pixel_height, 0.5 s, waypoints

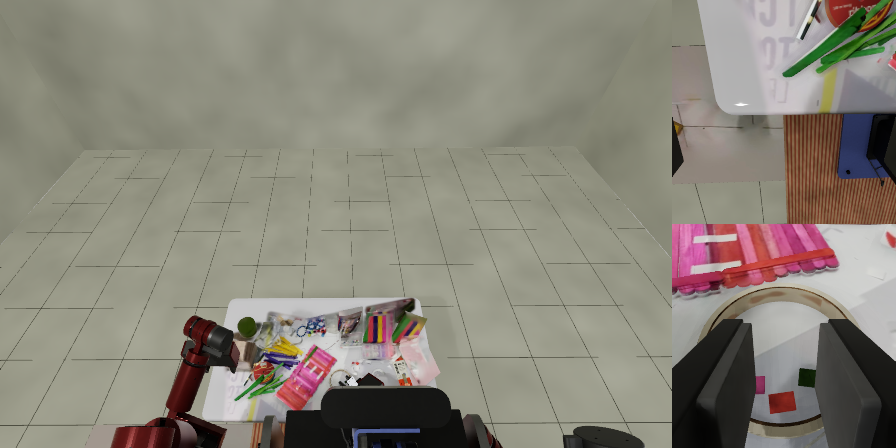R 26 1320 473, -52 57 63, 77 0 64, 22. L -384 1126 453, 1 100 1, 100 -1 -3, 78. Camera 1360, -1 71 70, 100 1 0

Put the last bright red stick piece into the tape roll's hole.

R358353055523491464556
